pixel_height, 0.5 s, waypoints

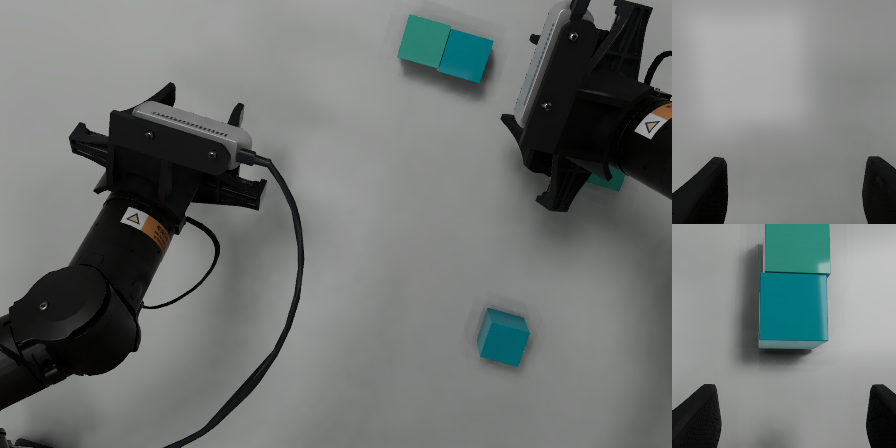R 167 495 297, -37 61 70, 24 -66 71, 63. L -120 524 288, 25 32 91, 96 7 -29, 58. Camera 930, 0 95 33, 100 0 0

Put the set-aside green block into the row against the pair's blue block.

R647187403504504494501
